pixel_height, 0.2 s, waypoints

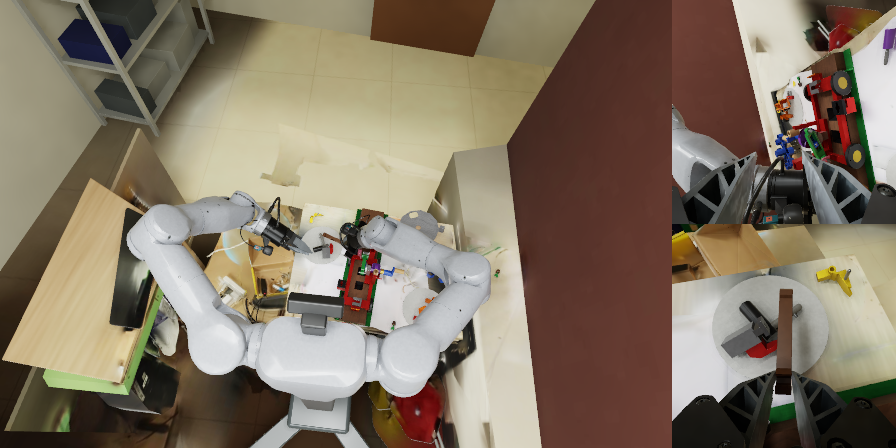R 52 1274 618, -46 84 30, 42 -9 90, 12. L -63 1117 511, 84 41 -36, -33 90 27, 35. Camera 1355, 2 88 48, 100 -2 0

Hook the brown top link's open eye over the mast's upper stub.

R345242092504493502488 L309251238500500500501
